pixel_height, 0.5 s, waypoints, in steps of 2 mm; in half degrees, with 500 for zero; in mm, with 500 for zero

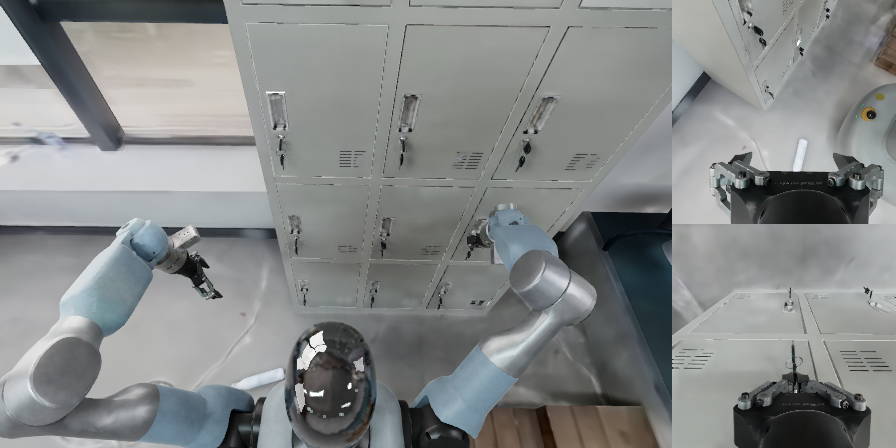R 458 1114 673, 1 93 37, -100 1 2, 5. L -334 988 477, 26 96 14, 50 -1 -86, 103. Camera 1778, 0 83 56, 100 0 0

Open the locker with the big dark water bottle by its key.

R492279332500435501495 L216282395500500500499
